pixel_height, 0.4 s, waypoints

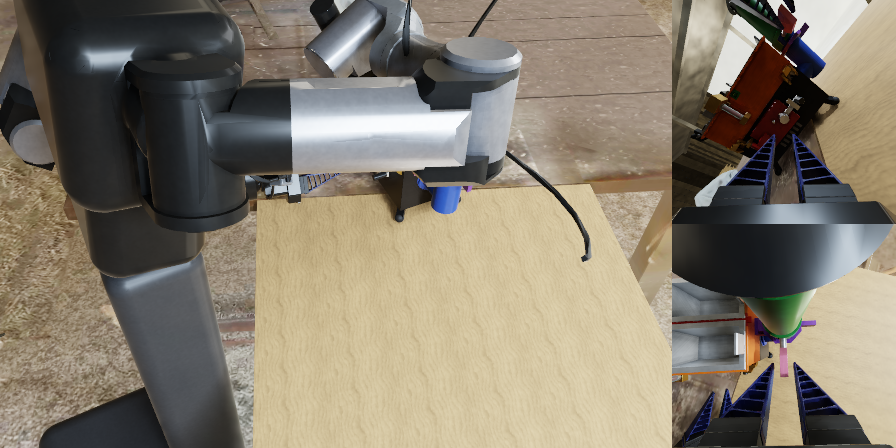R 135 709 812, 44 88 19, 39 1 -92, 29. L 4 809 923, 98 0 20, 13 79 -60, 27. Camera 895, 0 73 69, 100 0 0

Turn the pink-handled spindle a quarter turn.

R410149221500500500501 L338164086500500500499
